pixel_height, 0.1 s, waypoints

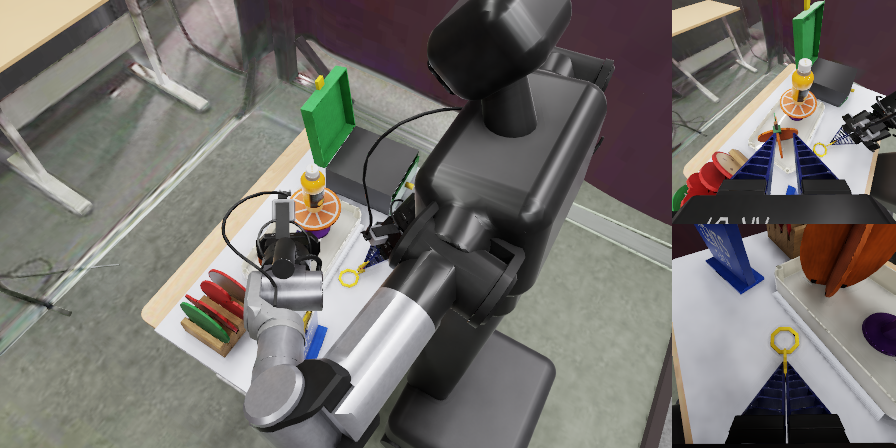R 77 1154 631, -63 71 -33, -47 -1 88, 4. L -95 923 585, -4 58 82, 100 1 5, 27. Camera 1182, 0 84 55, 100 0 0

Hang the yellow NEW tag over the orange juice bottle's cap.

R366260059499499500496 L291233260500500500501
